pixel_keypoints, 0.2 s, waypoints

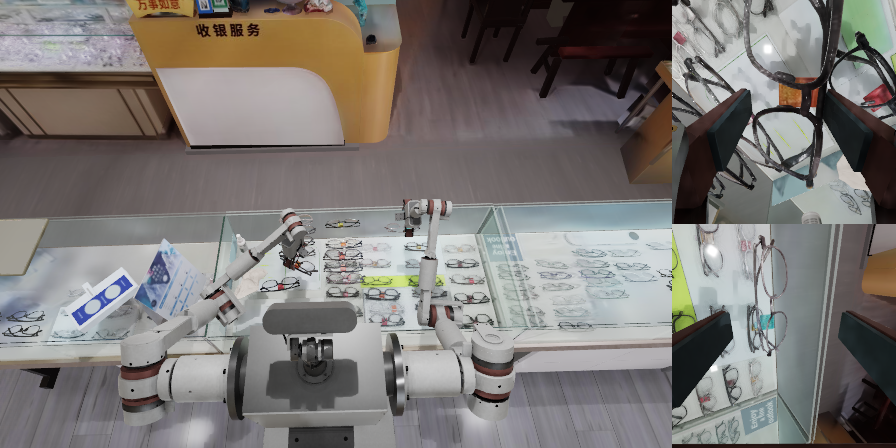R 268 -13 1476, 0 13 99, -2 -99 13, 77. L -148 142 1434, 0 54 84, -52 72 -46, 53. Camera 1338, -1 -54 -84

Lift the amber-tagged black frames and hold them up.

R574488500569515500568475501 L458533500459561507464551494
